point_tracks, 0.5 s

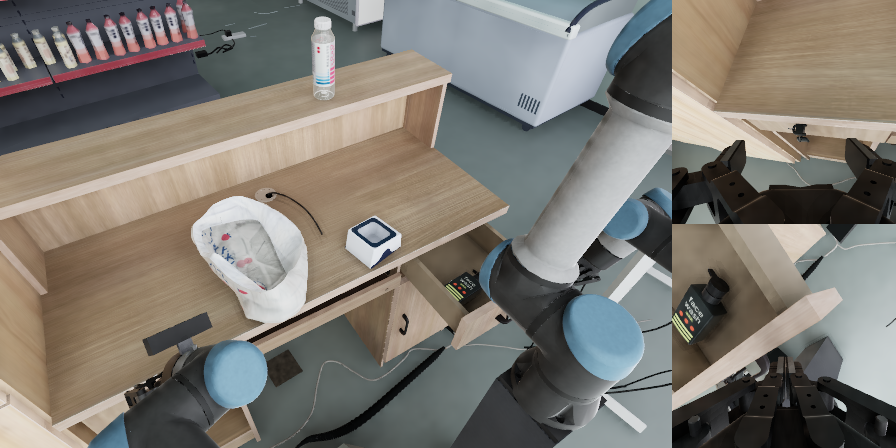R 539 148 991, -43 66 62, 90 37 23, 1. L -292 262 692, -61 30 73, 69 -25 68, 85. Camera 777, 0 -70 -71
0: (596.5, 254.6, 0.917)
1: (552.5, 282.9, 0.988)
2: (559.2, 285.9, 0.993)
10: (189.7, 375.4, 0.604)
11: (194.1, 362.2, 0.727)
12: (134.2, 393.5, 0.657)

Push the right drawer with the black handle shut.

0: (589.5, 253.6, 0.927)
1: (543.8, 276.9, 1.006)
2: (549.5, 279.2, 1.013)
10: (189.6, 375.4, 0.604)
11: (194.2, 362.3, 0.728)
12: (134.1, 393.5, 0.657)
